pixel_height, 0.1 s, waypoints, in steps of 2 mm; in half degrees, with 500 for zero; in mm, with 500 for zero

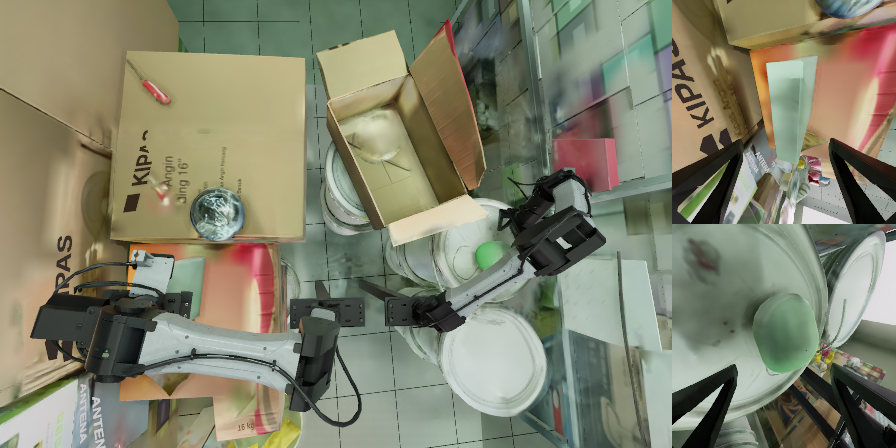R 623 885 63, -6 82 -57, -7 -57 -82, 98. L -304 624 -87, -33 94 1, 94 33 -7, 91. Camera 1840, 9 99 12, 100 -9 0

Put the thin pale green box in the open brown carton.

R507240478500500501500 L157300588503500488499
